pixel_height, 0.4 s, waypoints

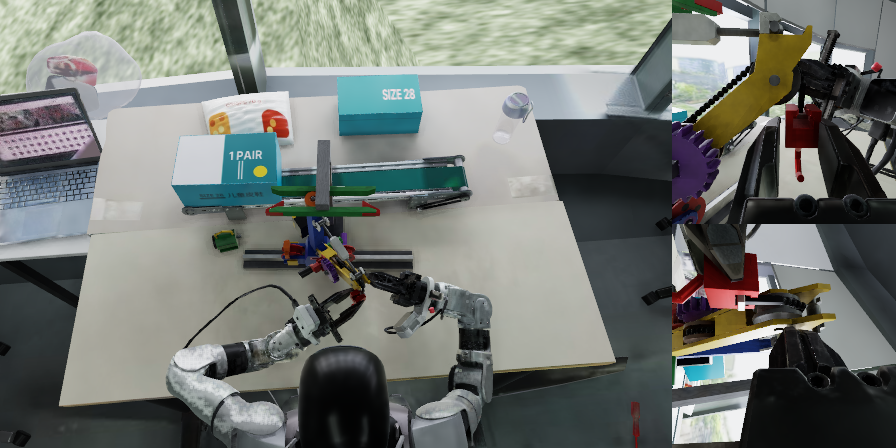R 50 837 310, -93 -27 23, 23 -95 -20, 0. L 23 877 278, 83 -26 50, 52 0 -86, 22. Camera 1063, -1 90 45, 100 2 0

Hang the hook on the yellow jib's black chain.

R370275226 L359297187501496499478
